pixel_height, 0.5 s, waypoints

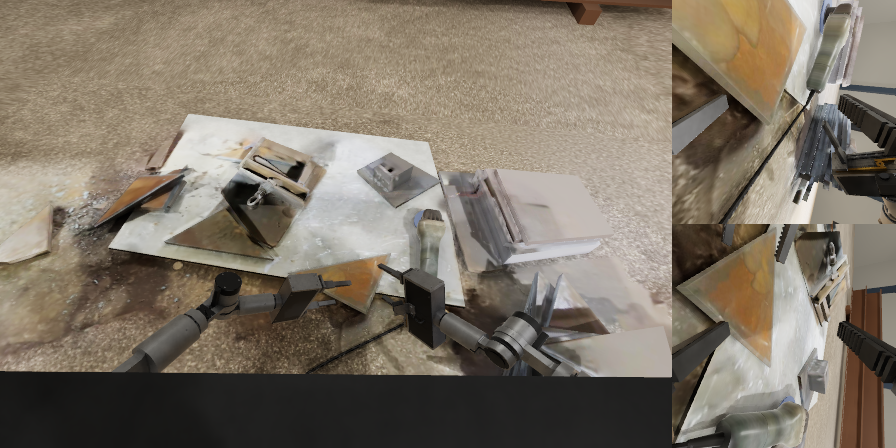R 117 746 355, -54 49 68, -15 -86 49, 91. L 1 815 359, 83 45 31, 42 -89 16, 92. Base. Camera 874, -1 81 59, 100 1 0

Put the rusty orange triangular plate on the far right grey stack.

R384283129500501499501 L340294053500500500500 B500500501
